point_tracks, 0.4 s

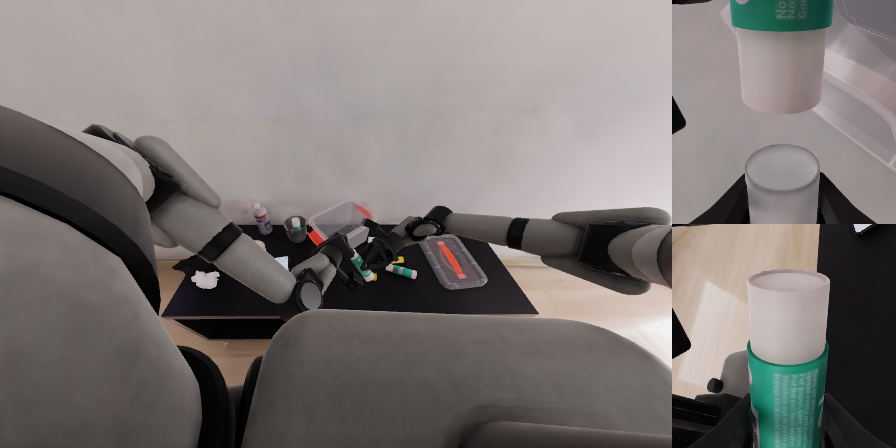R 80 124 561, -80 60 -5, -11 -6 99, 29. L 14 45 546, 29 -35 89, -75 50 44, 27. Base. Camera 623, 0 -70 -72
0: (394.2, 241.3, 0.567)
1: (364.8, 268.0, 0.537)
2: (360.7, 263.4, 0.585)
10: (327.2, 261.3, 0.439)
11: (334.8, 243.2, 0.556)
12: (347.1, 235.8, 0.536)
base: (0.000, 0.000, 0.000)

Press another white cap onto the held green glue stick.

0: (393.7, 241.3, 0.567)
1: (363.0, 266.5, 0.551)
2: (361.3, 264.6, 0.571)
10: (328.4, 265.2, 0.439)
11: (339.7, 243.6, 0.550)
12: (345.0, 240.6, 0.540)
